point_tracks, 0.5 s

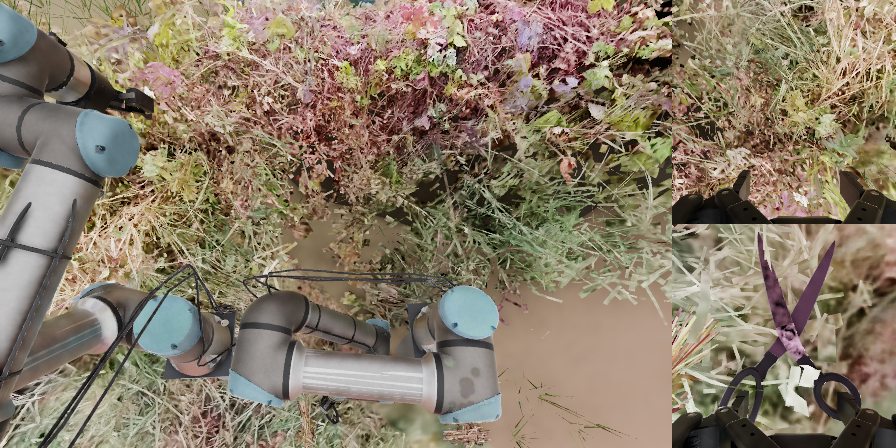R 4 575 1218, -2 49 87, 63 -67 40, 88. L -427 -222 731, -5 2 100, -100 4 -5, 88. Camera 1624, 1 -49 -87
0: (338.0, 389.2, 1.114)
1: (327.1, 406.2, 1.197)
2: (346.7, 379.2, 1.240)
10: (89.9, 92.5, 0.611)
11: (100.3, 116.3, 0.728)
12: (154.3, 114.7, 0.733)

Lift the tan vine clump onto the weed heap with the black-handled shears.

0: (338.8, 389.0, 1.119)
1: (327.5, 406.6, 1.200)
2: (346.8, 379.4, 1.245)
